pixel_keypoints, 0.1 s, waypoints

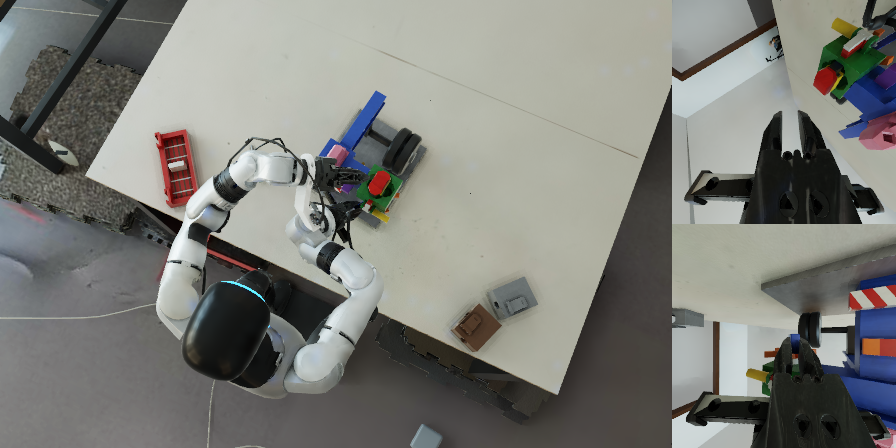R 50 -37 1355, 69 -28 67, -51 -84 18, 10. L 49 -90 1171, 91 3 42, -40 -18 90, 20. Camera 1398, 0 -23 -97

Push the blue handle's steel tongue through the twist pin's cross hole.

R484496497525481497520469496 L467423500520428503531431498
